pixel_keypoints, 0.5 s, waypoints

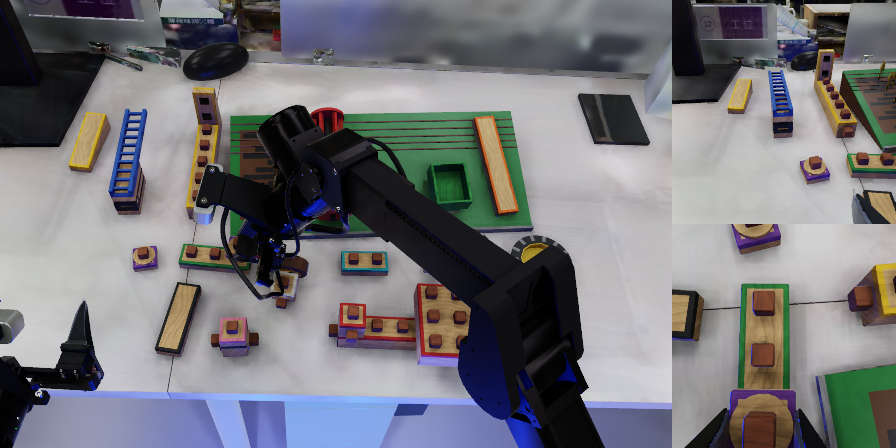R -123 28 771, -61 41 68, 9 -82 57, 31. L -311 90 612, 4 -74 67, 100 6 1, 88. Camera 700, 5 -57 -82

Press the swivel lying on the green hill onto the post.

R458473497405542506408523484
